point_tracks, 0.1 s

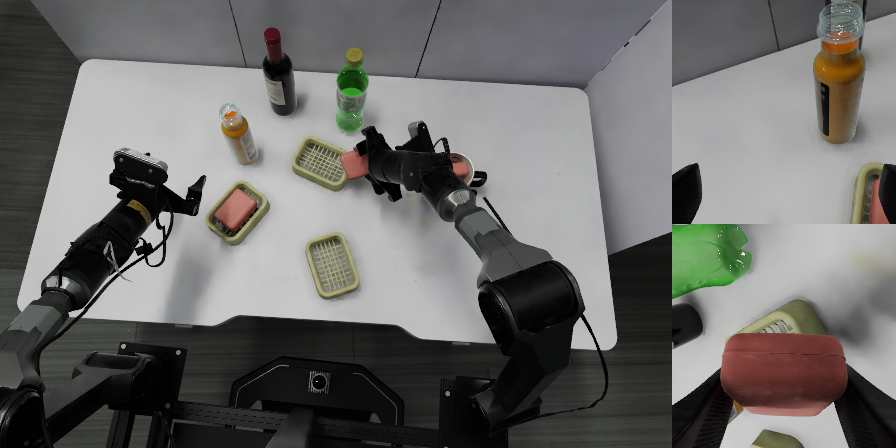R 60 -123 890, -36 -20 91, 38 86 34, 55. L -290 -94 807, 18 -60 78, 92 37 8, 98. Camera 921, 1 -30 -95
0: (396.2, 166.9, 0.780)
1: (359.7, 144.2, 0.877)
2: (373.5, 178.7, 0.902)
10: (138.5, 209.8, 0.713)
11: (204.8, 183.9, 0.811)
12: (141.7, 158.5, 0.802)

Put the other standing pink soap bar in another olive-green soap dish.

0: (392.3, 161.9, 0.779)
1: (357.1, 144.5, 0.879)
2: (363.0, 175.7, 0.895)
10: (138.6, 209.9, 0.713)
11: (205.2, 184.1, 0.811)
12: (141.6, 158.5, 0.802)
